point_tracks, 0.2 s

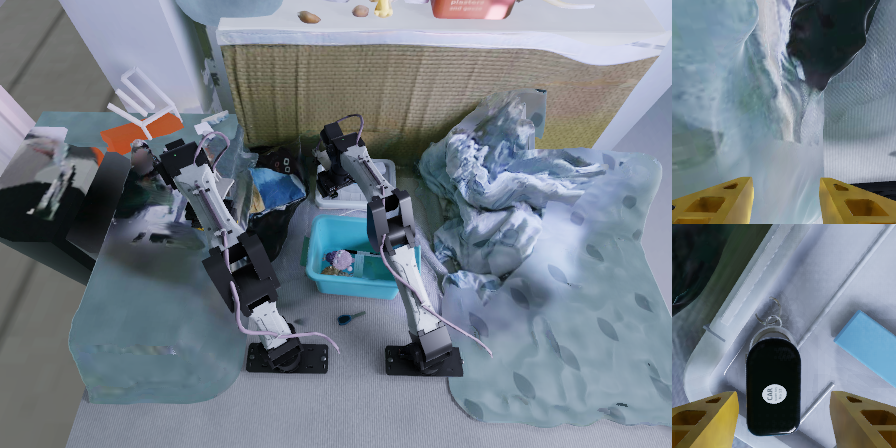R -9 -111 1167, -17 35 92, 83 -46 33, 46. L -275 9 895, 0 50 87, 99 10 -6, 32. Camera 994, 0 -51 -86
0: (340.1, 169.4, 1.056)
1: (324.2, 192.8, 1.156)
2: (341.9, 183.7, 1.178)
10: (204.2, 199.6, 0.791)
11: (230.4, 228.9, 0.893)
12: (208.9, 226.7, 0.896)

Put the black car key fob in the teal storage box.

0: (339.1, 170.9, 1.064)
1: (323.0, 193.7, 1.163)
2: (340.3, 184.7, 1.185)
10: (204.3, 199.5, 0.791)
11: (230.5, 228.9, 0.893)
12: (208.8, 226.6, 0.896)
